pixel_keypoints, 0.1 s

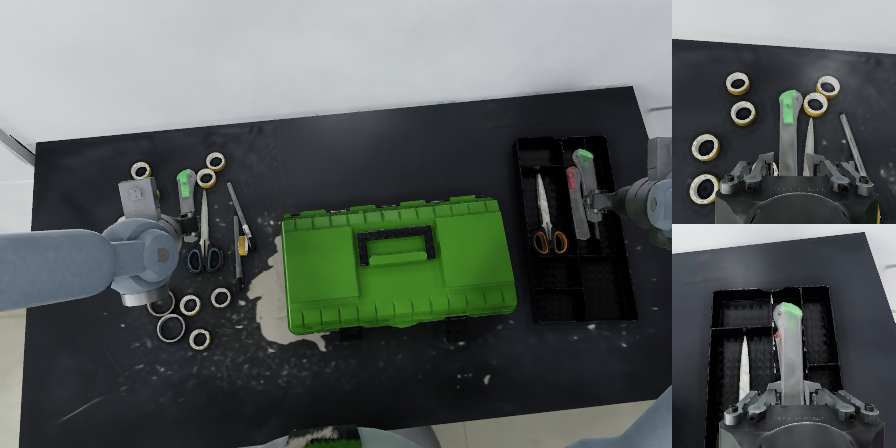R 453 -41 998, 1 -6 100, 100 3 -1, 24. L -273 -11 997, -8 -17 98, 99 -16 5, 37. Camera 1014, 0 -30 -95

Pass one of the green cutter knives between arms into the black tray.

R788467500749465500760466500 L332508500363485500329493500
